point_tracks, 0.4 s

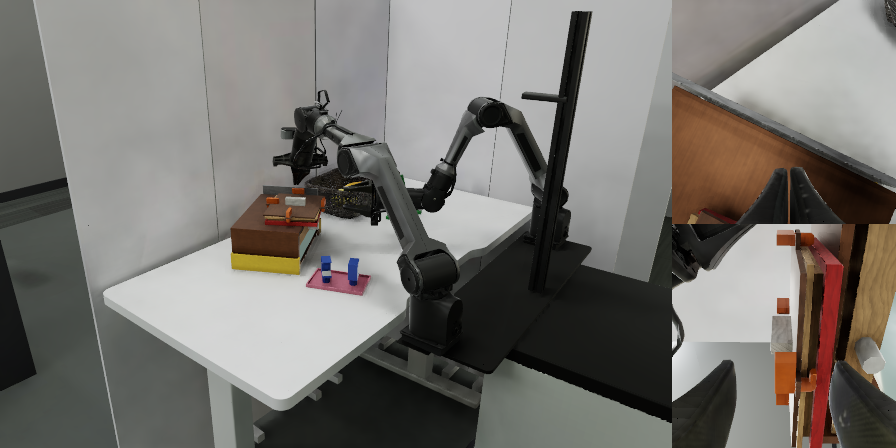R 30 -67 1435, -100 -1 1, -1 92 39, 45. L -107 -122 1505, -20 61 77, 96 -4 28, 0. Camera 636, 1 -92 -38
0: (394.2, 198.7, 1.434)
1: (347.9, 186.1, 1.423)
2: (347.5, 209.9, 1.448)
10: (303.1, 147.3, 1.412)
11: (299.9, 178.8, 1.507)
12: (292.7, 179.0, 1.502)

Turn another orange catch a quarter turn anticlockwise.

0: (394.2, 198.7, 1.434)
1: (347.9, 185.9, 1.423)
2: (347.5, 209.9, 1.448)
10: (300.0, 156.2, 1.404)
11: (298.5, 186.1, 1.502)
12: (291.3, 186.8, 1.496)
